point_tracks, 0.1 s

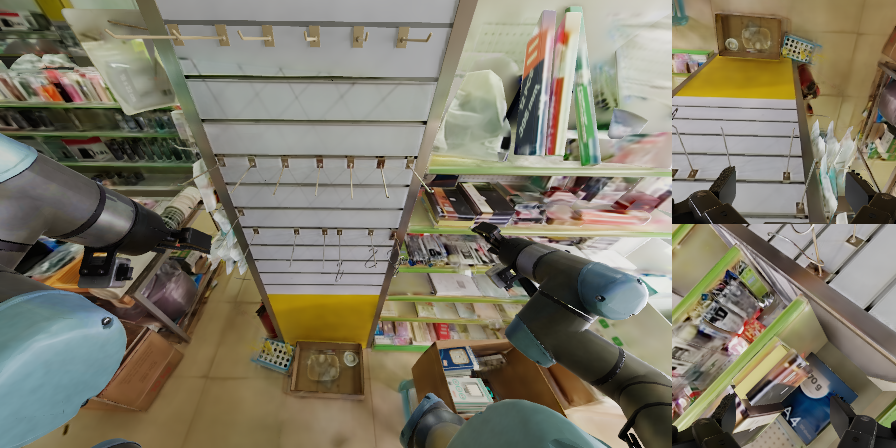R 425 42 629, 3 -21 98, -68 -72 -14, 77. L -312 52 456, -2 33 94, -100 0 -2, 88. Camera 615, 1 -74 -67
0: (515.7, 252.7, 0.511)
1: (493.2, 250.3, 0.635)
2: (473.3, 226.4, 0.622)
10: (139.2, 231.7, 0.343)
11: (160.9, 249.0, 0.455)
12: (213.0, 248.9, 0.457)

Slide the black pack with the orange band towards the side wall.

0: (505.9, 254.7, 0.558)
1: (483.8, 248.9, 0.684)
2: (471.9, 224.2, 0.658)
